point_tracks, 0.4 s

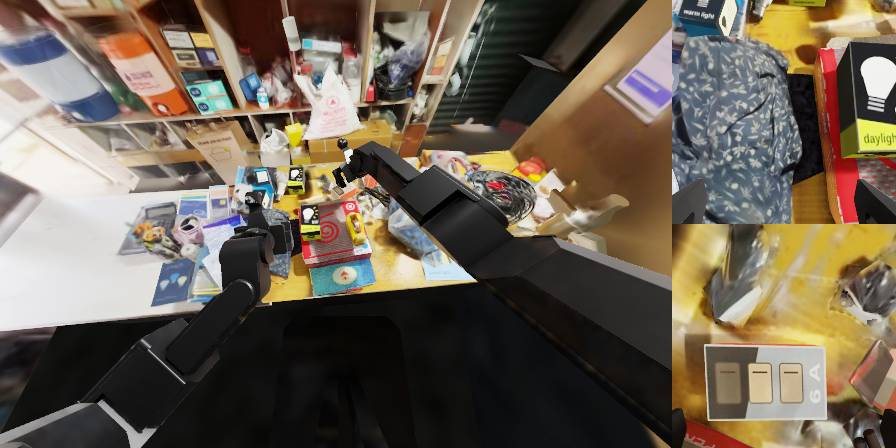R 48 -173 700, -23 14 96, 82 -50 27, 97. L -167 22 490, -8 -18 98, 99 -11 6, 73. Base. Camera 629, 0 -50 -86
0: (360.3, 162.9, 0.585)
1: (336.1, 184.5, 0.685)
2: (361.2, 170.8, 0.716)
10: (256.4, 246.1, 0.372)
11: (289.8, 230.6, 0.493)
12: (253.5, 234.6, 0.487)
base: (0.000, 0.000, 0.000)

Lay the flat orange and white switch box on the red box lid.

0: (357.2, 165.7, 0.595)
1: (333.1, 186.6, 0.693)
2: (358.1, 173.3, 0.727)
10: (256.4, 246.2, 0.372)
11: (290.0, 230.6, 0.493)
12: (253.2, 234.6, 0.487)
